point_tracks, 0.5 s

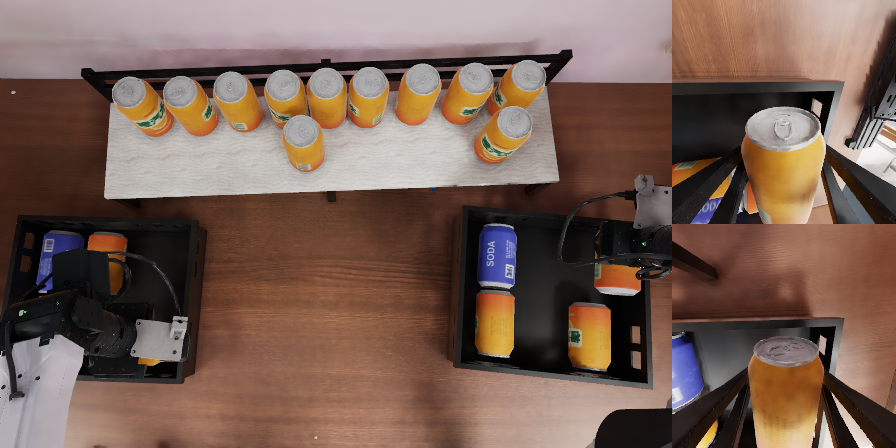R 476 37 737, 12 6 99, 99 10 -13, 66. L -316 199 721, 0 37 93, 0 93 -37, 66. Camera 849, -1 -19 -98
0: (663.3, 245.5, 0.618)
1: (592.1, 243.5, 0.742)
2: (646.6, 248.9, 0.731)
10: (108.3, 334.9, 0.610)
11: (139.3, 372.4, 0.705)
12: (147.7, 318.5, 0.737)

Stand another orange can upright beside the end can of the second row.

0: (653.0, 244.6, 0.599)
1: (595.8, 232.6, 0.720)
2: (625.2, 235.2, 0.714)
10: (90.5, 320.2, 0.603)
11: (136.8, 339.4, 0.711)
12: (138.6, 311.8, 0.724)
